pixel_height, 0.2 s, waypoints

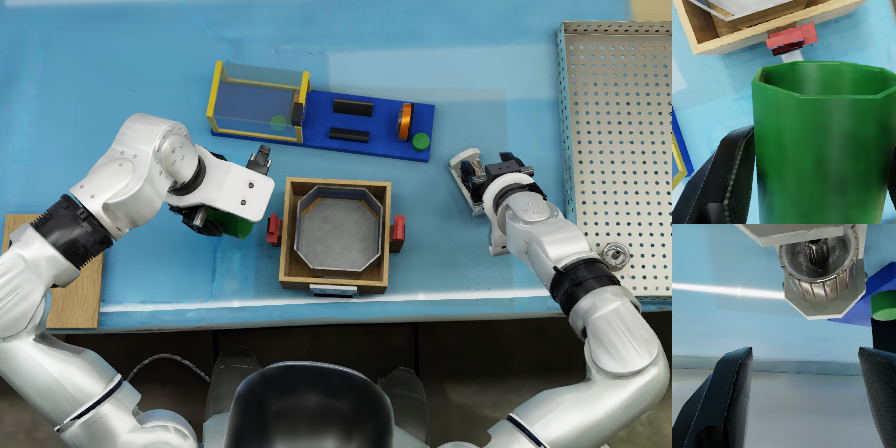R 197 880 299, -12 70 70, -98 3 -20, 47. L -125 793 209, 25 96 -9, -34 0 -94, 52. Camera 955, 0 97 24, 100 0 0

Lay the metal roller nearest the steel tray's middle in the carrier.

R507174090498501501499 L229211162500500500489
